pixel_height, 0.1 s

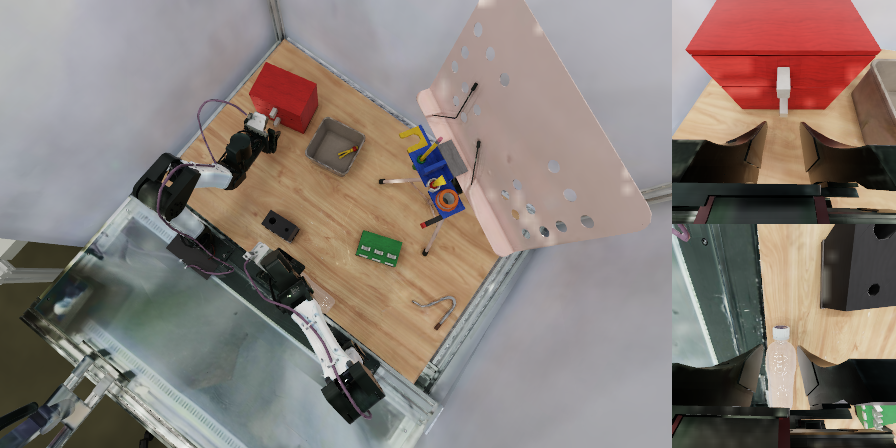R -151 1010 7, -40 86 31, 62 0 79, 53. L -211 1025 485, 41 28 87, 90 0 -43, 50. Camera 1087, 1 99 15, 100 -1 0

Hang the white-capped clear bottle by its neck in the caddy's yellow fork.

R284270063499500500501 L271130062500500500501
